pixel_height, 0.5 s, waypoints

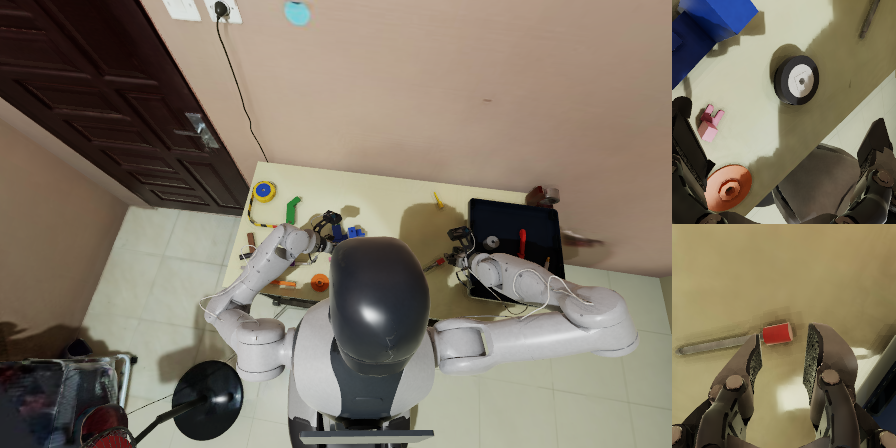R 421 1141 292, -26 86 44, 95 14 29, 32. L 18 1098 301, 67 74 5, 66 -57 -49, 113. Camera 1227, -1 94 34, 100 1 0

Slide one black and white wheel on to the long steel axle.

R451255084517460493499 L354259108530525524489
